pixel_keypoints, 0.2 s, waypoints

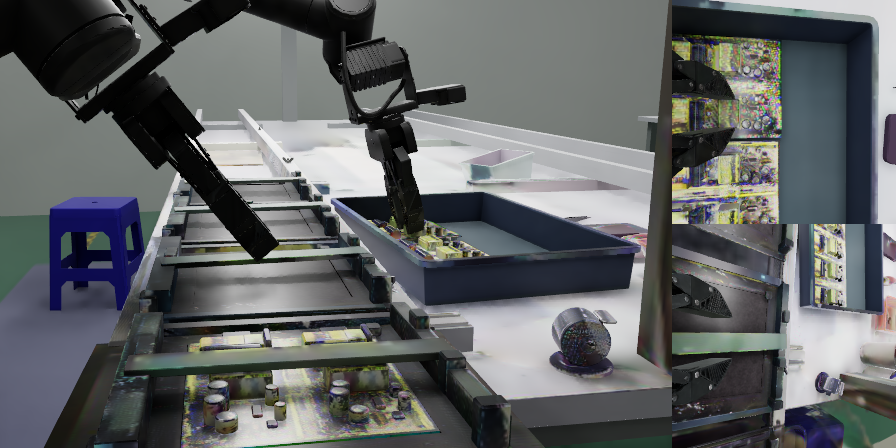R -70 15 647, 59 75 31, 24 20 -95, 48. L 114 -1 1089, 25 93 26, 25 19 -95, 35. Camera 254, 0 -98 -21

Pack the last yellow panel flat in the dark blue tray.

R338371500419513497430537503 L555392501580509497564496507
